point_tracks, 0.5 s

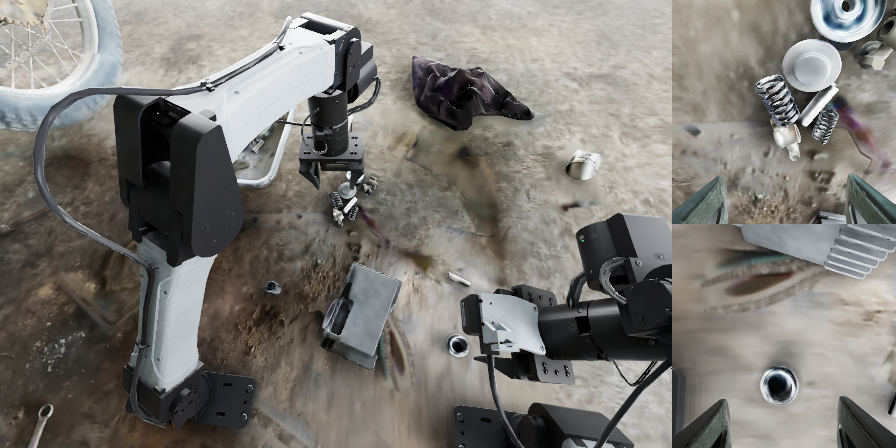R 201 154 417, -45 36 82, 8 -90 43, 53. L -2 -78 571, 6 58 81, 100 3 -9, 61. Camera 562, -5 -45 -89
0: (579.5, 330.9, 0.319)
1: (486.2, 366.5, 0.401)
2: (479.2, 309.6, 0.433)
10: (330.0, 128.8, 0.473)
11: (356.4, 182.6, 0.567)
12: (313.3, 181.9, 0.574)

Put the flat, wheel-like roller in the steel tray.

0: (579.5, 330.8, 0.319)
1: (486.3, 366.5, 0.401)
2: (479.2, 309.3, 0.433)
10: (352.3, 109.0, 0.497)
11: (373.6, 151.5, 0.606)
12: (333.9, 161.6, 0.601)
